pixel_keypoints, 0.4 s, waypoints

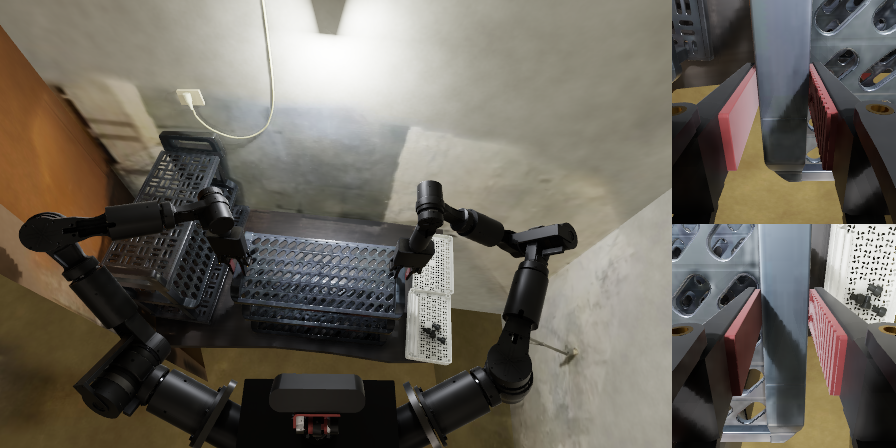R 209 163 1118, -2 48 88, 99 10 -3, 28. L -312 149 1124, -3 59 81, 99 10 -3, 28. Camera 1461, 3 -52 -85

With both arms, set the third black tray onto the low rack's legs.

R573554500553574500576577500 L396539500414571500393567500
